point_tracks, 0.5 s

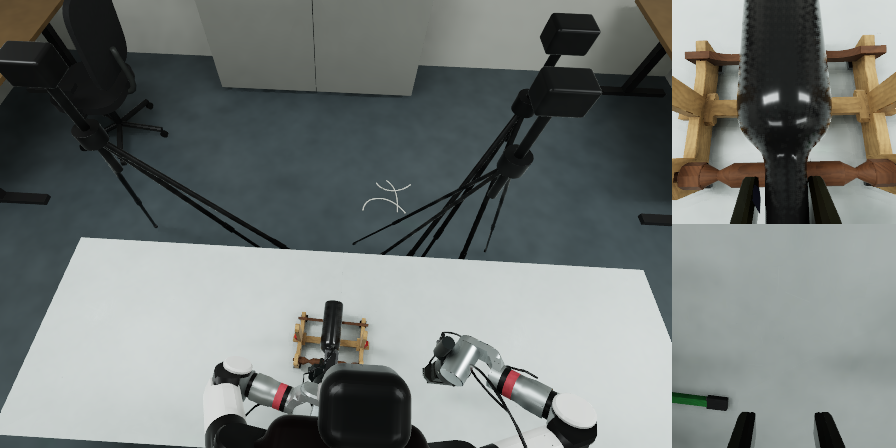R 326 505 1169, -1 42 91, 100 5 -2, 38. L -26 466 1211, 8 -34 94, 99 10 -5, 27. Camera 1395, 1 -50 -87
0: (447.5, 379.1, 1.060)
1: (427.8, 379.6, 1.170)
2: (445.9, 380.7, 1.169)
10: (324.2, 390.9, 1.099)
11: (335.2, 364.0, 1.210)
12: (321.3, 362.4, 1.212)

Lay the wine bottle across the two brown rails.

0: (447.5, 379.1, 1.060)
1: (427.8, 379.6, 1.170)
2: (446.0, 380.7, 1.169)
10: (324.5, 393.1, 1.099)
11: (331.4, 365.6, 1.211)
12: (325.5, 364.9, 1.212)
